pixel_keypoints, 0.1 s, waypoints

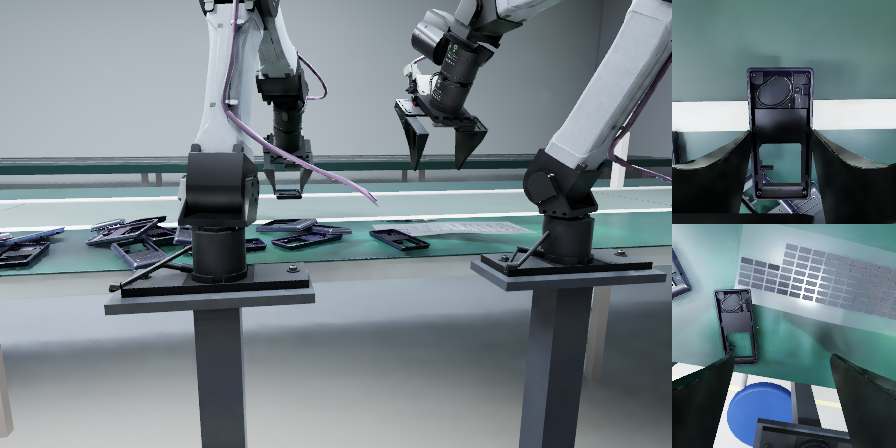R 179 -113 799, -19 72 66, 94 -6 34, 87. L -107 -81 991, -9 67 74, 99 -3 15, 54. Camera 192, 0 -98 -20

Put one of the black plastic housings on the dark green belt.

R595387470542469481596465481 L412385575422442568407443574
